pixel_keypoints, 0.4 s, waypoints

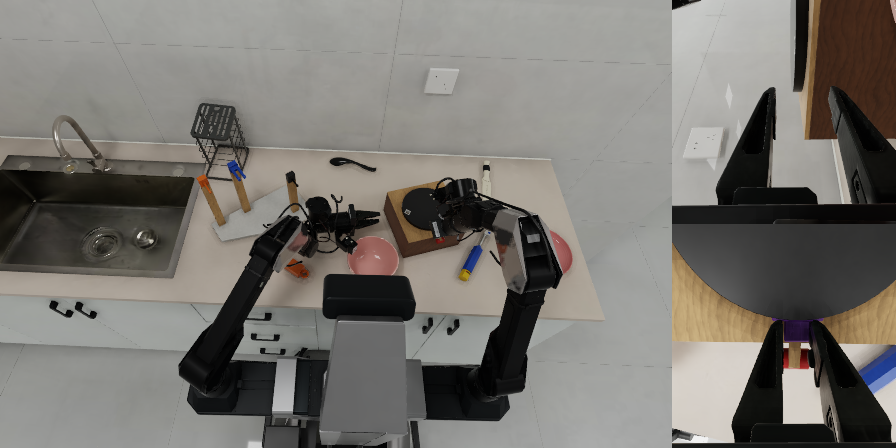R 298 17 1092, -13 15 98, 96 -22 16, 15. L 113 -20 1122, 99 -11 9, -2 53 85, 30. Camera 1051, 2 -53 -85

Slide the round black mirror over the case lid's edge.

R627496504603510502608506501 L498497500537496497539484503
